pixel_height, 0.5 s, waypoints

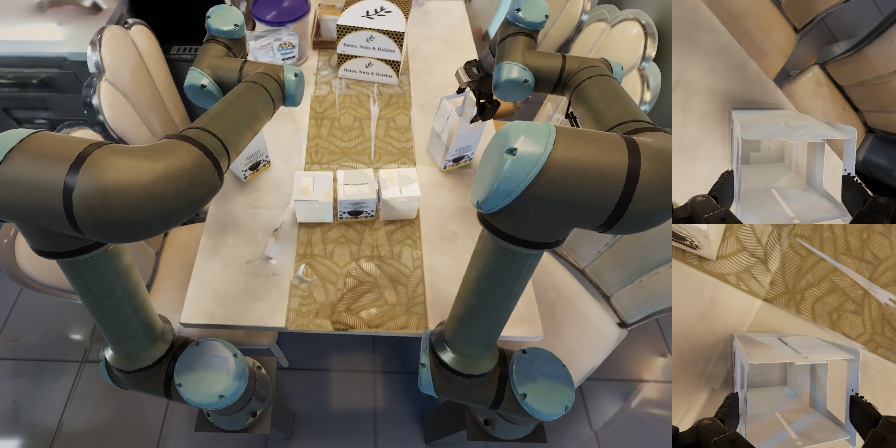R 338 735 830, -10 96 25, -34 -27 90, 88. L -280 736 805, -19 96 20, -66 -28 70, 87. Camera 942, -1 85 53, 100 2 0

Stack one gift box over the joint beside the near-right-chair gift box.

R462102203495501498499 L230114202496500496501
